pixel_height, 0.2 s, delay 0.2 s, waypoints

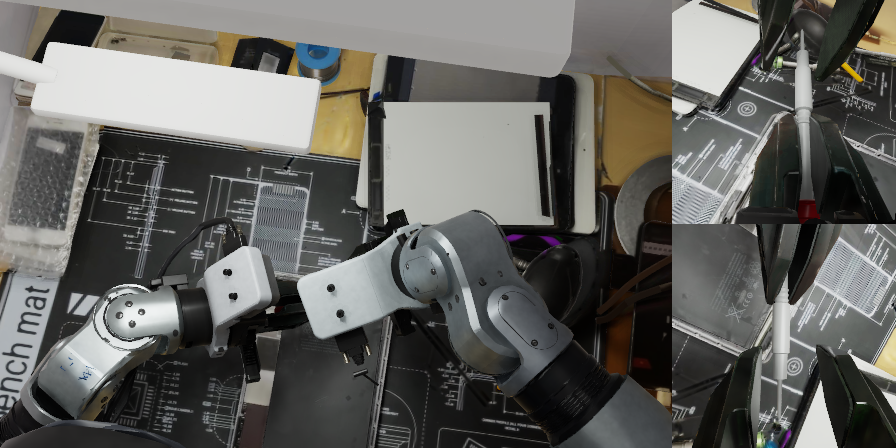R 26 716 152, -36 93 10, -32 -22 92, 29. L -12 733 137, 92 34 18, 23 -11 -97, 6. Camera 819, 0 96 27, 100 0 0

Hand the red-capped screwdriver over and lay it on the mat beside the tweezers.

R366281104500499500501 L322300085500500500494
